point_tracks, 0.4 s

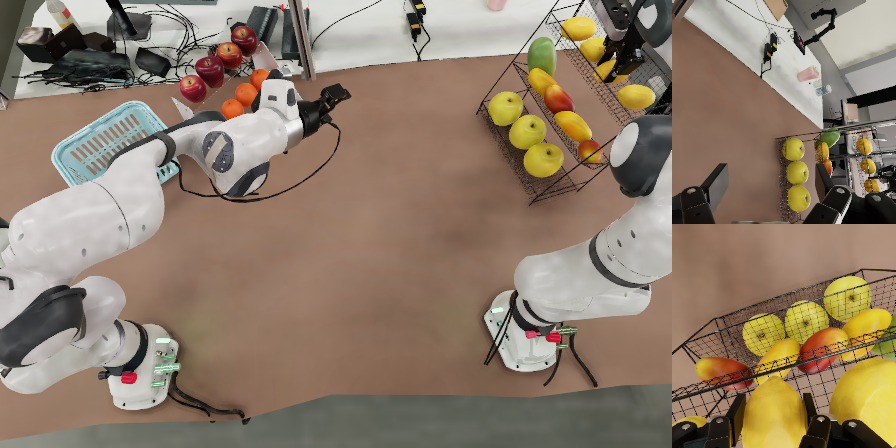R 694 -394 989, 4 43 90, -1 -90 43, 51. L 3 -270 883, 57 -44 70, 54 -44 -71, 78. Camera 1158, -2 -40 -92
0: (638.0, 28.7, 0.880)
1: (611.1, 80.6, 0.973)
2: (602.6, 60.5, 1.004)
10: (304.7, 118.7, 0.799)
11: (349.6, 91.1, 0.848)
12: (326.1, 119.5, 0.919)

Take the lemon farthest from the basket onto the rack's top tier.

0: (637.6, 31.2, 0.879)
1: (608.1, 76.9, 0.981)
2: (604.4, 68.2, 0.994)
10: (304.6, 118.6, 0.799)
11: (349.5, 91.1, 0.848)
12: (326.0, 119.4, 0.918)
